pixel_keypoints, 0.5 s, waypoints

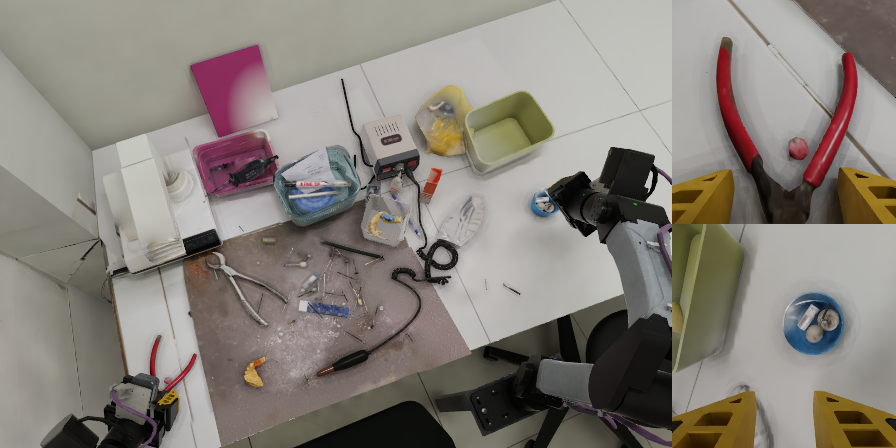R 442 -51 911, 5 -19 98, 63 77 12, 24. L -340 319 891, 19 -43 88, 97 24 -9, 49. Camera 959, 0 -38 -92

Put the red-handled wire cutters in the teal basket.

R756476500720450500731472500 L287830500339758501308744501
